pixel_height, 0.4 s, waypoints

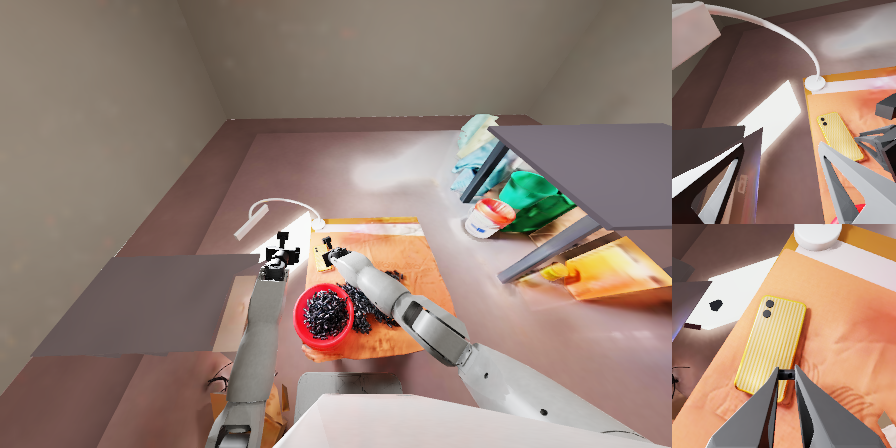R -41 883 501, -30 83 47, 88 4 48, 18. L -228 714 447, -9 58 81, 99 15 0, 89. Base. Camera 938, 0 77 64, 100 0 0

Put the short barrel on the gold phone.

R326258040500498500482 B500500500
